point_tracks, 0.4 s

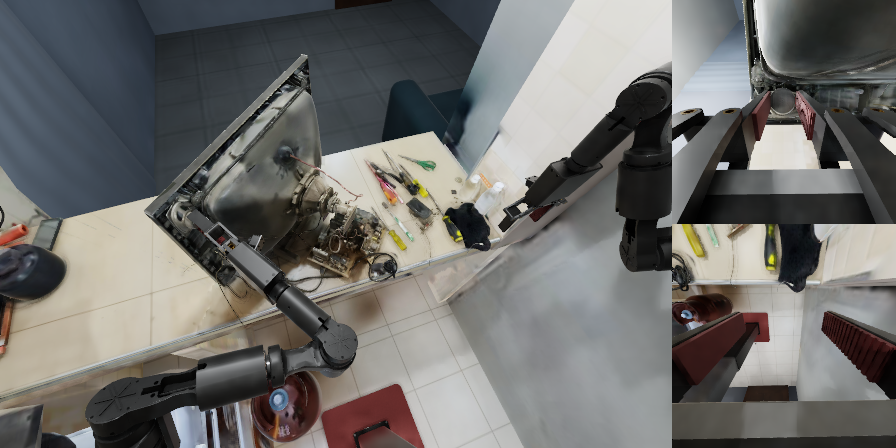R 470 0 735, 1 52 85, 95 -28 16, 86. L -273 -2 571, -78 -54 32, -1 52 85, 33. Camera 864, 0 -51 -86
0: (545.6, 195.8, 0.633)
1: (499.6, 229.7, 0.727)
2: (534.0, 218.3, 0.743)
10: (240.5, 257.6, 0.532)
11: (205.7, 229.9, 0.593)
12: (195.2, 216.1, 0.548)

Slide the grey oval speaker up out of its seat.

0: (545.7, 195.6, 0.633)
1: (499.7, 229.6, 0.727)
2: (534.0, 218.3, 0.743)
10: (240.7, 256.3, 0.516)
11: (204.0, 226.7, 0.573)
12: (194.6, 214.5, 0.534)
